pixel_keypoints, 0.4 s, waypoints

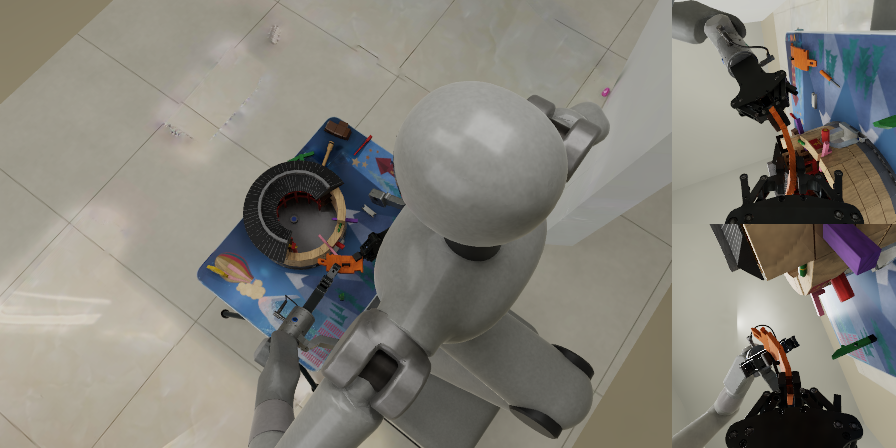R 55 81 1329, -84 54 -5, 27 49 83, 6. L -3 111 1308, 49 -68 55, -26 49 83, 12. Camera 1431, 0 -30 -95

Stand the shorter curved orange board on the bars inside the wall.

R564510499521547502524552497 L473628501499574497500568505
